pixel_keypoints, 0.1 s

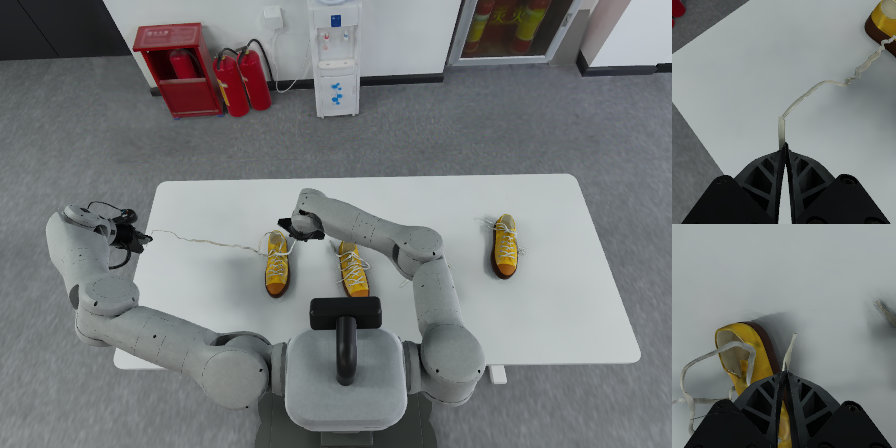R -127 45 1307, -22 33 92, 94 32 11, 3. L -570 45 1211, 27 14 95, 77 56 -30, 3. Camera 1268, -2 -49 -87

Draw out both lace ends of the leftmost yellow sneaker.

R472492474464509477468511477 L283517497315528497313525495
